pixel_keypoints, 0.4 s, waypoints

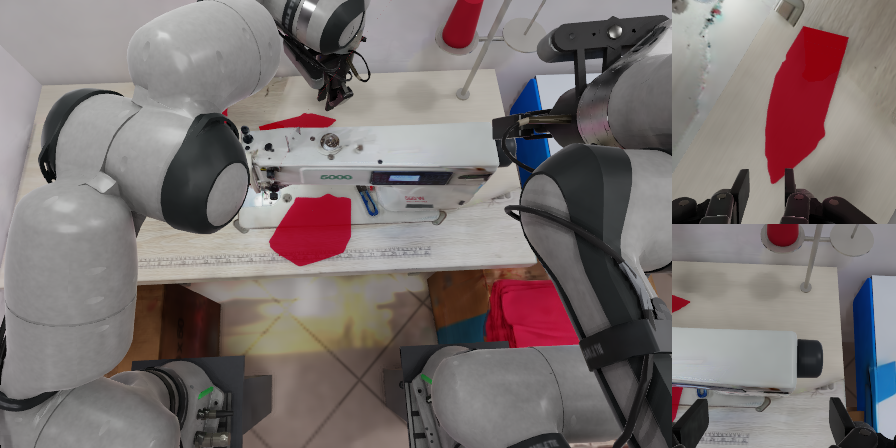R 281 -139 578, -1 -16 99, 100 -9 0, 89. L -23 -288 940, -16 41 90, -55 -79 27, 30. Camera 896, 1 -33 -94

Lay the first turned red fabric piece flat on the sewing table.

R745344500654361500733351500 L494304591482345579491363582
